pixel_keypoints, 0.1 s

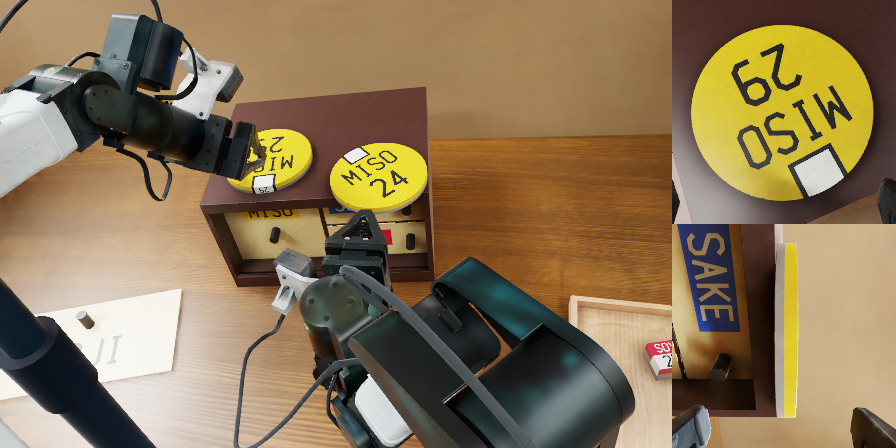R 39 14 700, 18 -72 67, -16 -69 -71, 59. L -136 -93 752, 42 8 90, 87 23 -43, 87. Camera 700, -16 -69 -71

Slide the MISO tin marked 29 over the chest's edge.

R517640500536546498528485502 L355341538447382532381362533
